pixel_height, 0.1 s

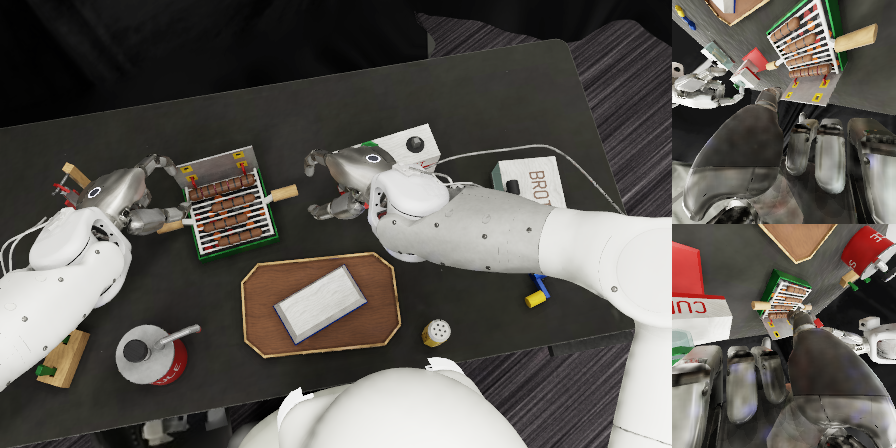R -33 906 337, -50 86 -3, 7 0 -100, 50, tips -46 -72 202, -44 -133 202, -17 -80 100, 3 -81 93, 21 -87 83. L -253 891 332, 51 82 25, -43 0 90, 50, tips -39 74 200, -39 136 201, -12 80 100, 8 81 93, 26 87 83. Camera 1070, 0 95 30, 100 0 0

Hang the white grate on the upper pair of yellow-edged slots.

R297188148506486468499 L164206154491510527499
